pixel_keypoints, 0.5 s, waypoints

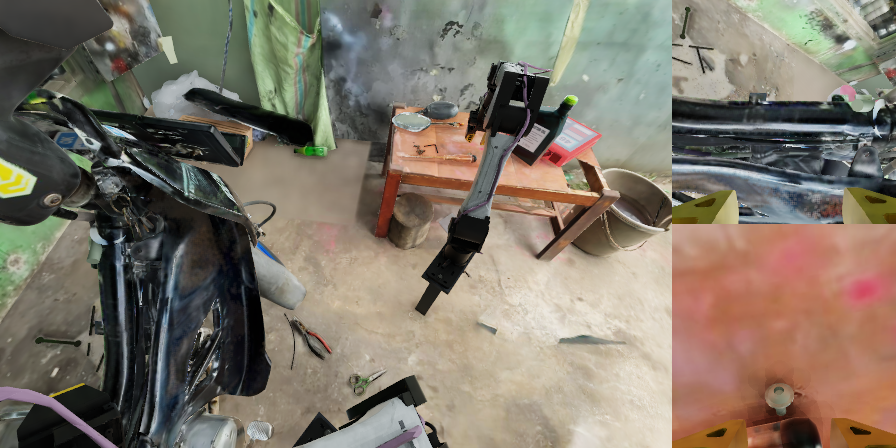R 476 -283 1066, 2 54 84, 95 25 -18, 31. L -266 198 310, -71 -17 68, 3 -98 -21, 39. Camera 1151, 0 -58 -81

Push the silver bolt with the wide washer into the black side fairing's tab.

R651338508632380505644384508 L254901500227758499236839501
